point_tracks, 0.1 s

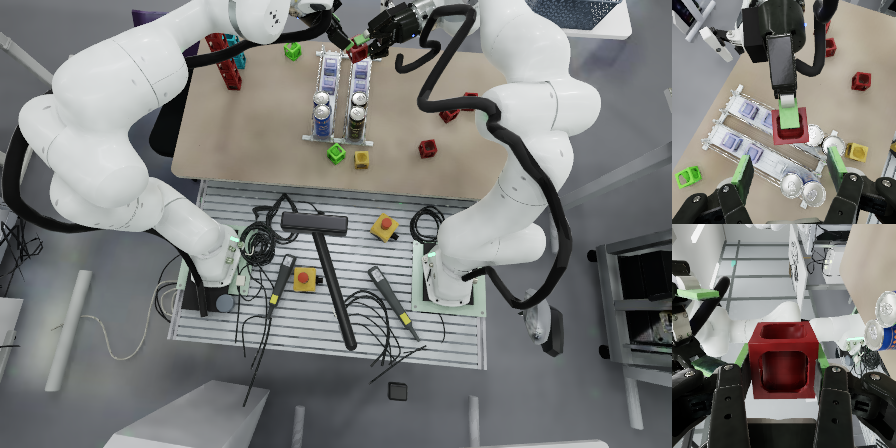R 62 -481 902, -90 44 -4, 8 23 97, 45. L 18 -481 838, 51 -2 86, 43 87 -23, 74. Camera 1042, 1 -26 -96
0: (397.5, 30.0, 0.906)
1: (358.4, 39.1, 0.870)
2: (358.6, 57.0, 0.933)
10: (317.0, 9.6, 0.735)
11: (351.4, 49.1, 0.827)
12: (335.2, 21.8, 0.850)

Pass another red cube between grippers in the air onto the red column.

0: (398.0, 29.3, 0.904)
1: (358.7, 43.9, 0.888)
2: (358.8, 50.8, 0.912)
10: (317.0, 9.8, 0.735)
11: (351.3, 49.2, 0.828)
12: (335.2, 22.0, 0.850)
